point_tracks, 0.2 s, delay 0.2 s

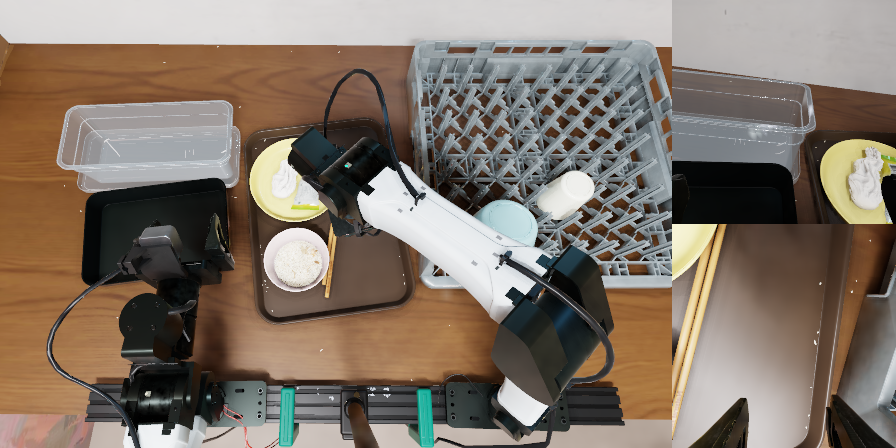R 55 -16 702, 18 9 98, 95 -27 -15, 37. L -228 2 636, -5 -89 46, 99 -10 -9, 90. Camera 786, 0 -32 -95
0: (359.4, 204.6, 0.584)
1: (352.2, 219.1, 0.706)
2: (384.7, 209.8, 0.698)
10: (177.1, 301.6, 0.580)
11: (221.7, 221.6, 0.631)
12: (152.5, 229.0, 0.640)

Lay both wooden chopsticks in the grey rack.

0: (337.1, 188.8, 0.619)
1: (322.7, 211.7, 0.735)
2: (354.4, 214.6, 0.732)
10: (177.1, 301.5, 0.580)
11: (222.0, 221.5, 0.631)
12: (152.3, 229.0, 0.641)
